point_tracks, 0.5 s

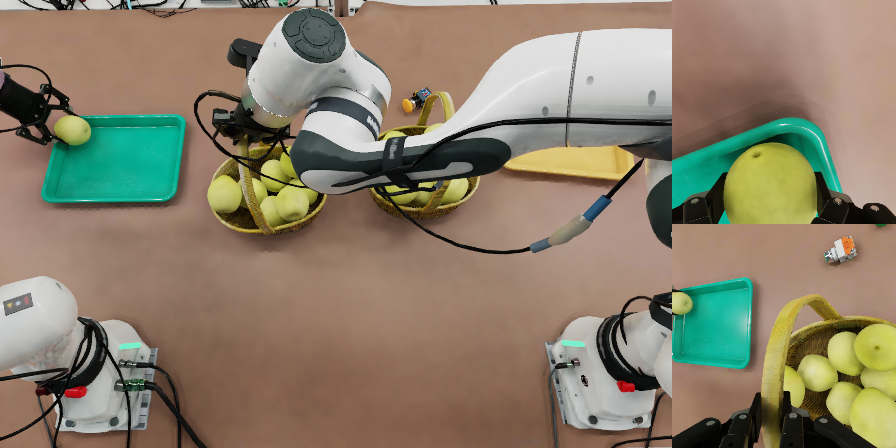R -174 -157 765, -43 14 89, 90 10 42, 20. L -678 -241 1053, 43 32 85, 32 -93 19, 70. Camera 938, -1 -35 -94
0: (259.3, 115.5, 0.658)
1: (231.3, 137.5, 0.756)
2: (252.9, 141.5, 0.773)
10: (21.2, 103.4, 0.952)
11: (79.2, 114.6, 1.062)
12: (63.6, 145.7, 1.045)

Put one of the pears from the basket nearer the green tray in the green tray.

0: (260.9, 118.4, 0.663)
1: (239.0, 141.5, 0.767)
2: (249.7, 143.3, 0.775)
10: (21.8, 102.7, 0.953)
11: (81.2, 109.8, 1.064)
12: (63.2, 147.7, 1.046)
